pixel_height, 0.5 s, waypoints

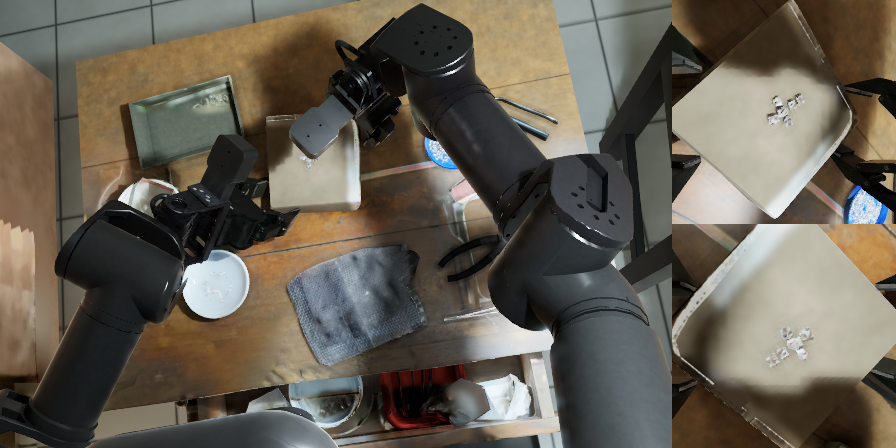R -132 966 376, -28 96 2, -66 -21 72, 62. L -247 968 258, 44 82 38, 74 -9 -67, 61. Camera 991, -16 96 22, 99 16 0

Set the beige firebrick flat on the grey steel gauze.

R351123025500499501481 L279201025499500500482
